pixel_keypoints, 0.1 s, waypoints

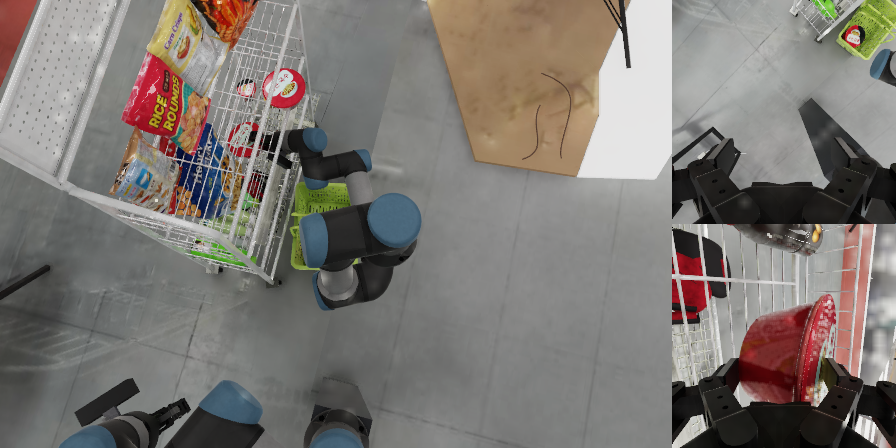R -274 -276 1828, -75 -5 66, -61 -32 -72, 73. L -318 359 947, 0 21 98, 84 -53 11, 85. Camera 1297, 0 -21 -98

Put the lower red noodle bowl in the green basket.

R445378500429389497414373503 L299816500
